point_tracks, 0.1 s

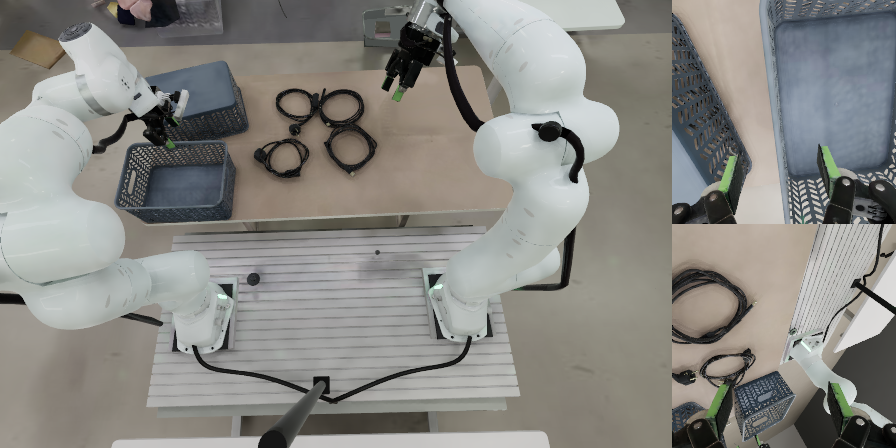R 144 -347 917, -38 77 51, 20 60 -77, 82. L -479 -260 999, 13 37 92, 2 93 -37, 70. Camera 988, -2 -37 -93
0: (411.6, 49.5, 0.856)
1: (383.7, 89.7, 0.956)
2: (395.9, 101.5, 0.877)
10: (146.7, 107.5, 0.888)
11: (170.6, 148.3, 0.982)
12: (175.5, 122.9, 1.015)

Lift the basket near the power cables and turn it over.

0: (411.7, 49.4, 0.856)
1: (383.8, 89.7, 0.956)
2: (396.0, 101.5, 0.877)
10: (155.1, 114.3, 0.912)
11: (175.0, 150.7, 1.011)
12: (178.5, 131.4, 1.036)
